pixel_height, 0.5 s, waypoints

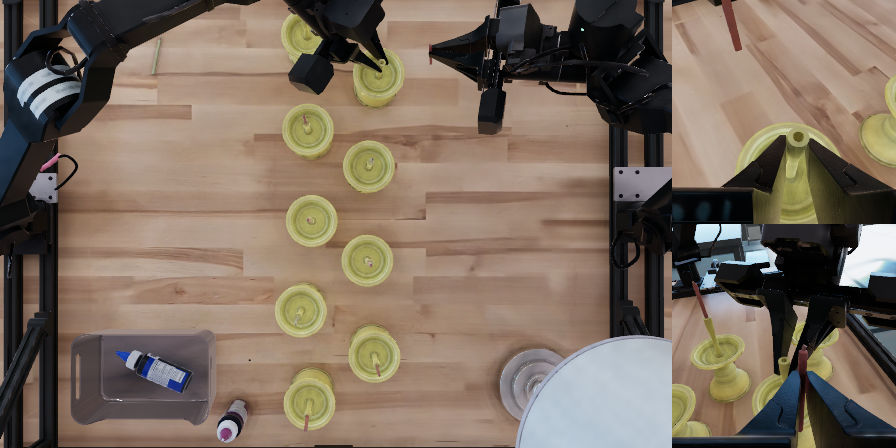R 128 688 218, -95 29 14, 17 9 98, 3. L 53 739 221, 66 61 -45, -54 -3 -84, 9. Camera 852, 0 100 0, 100 0 0

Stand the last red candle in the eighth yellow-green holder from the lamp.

R422052180520479514497 L377063113500500499493
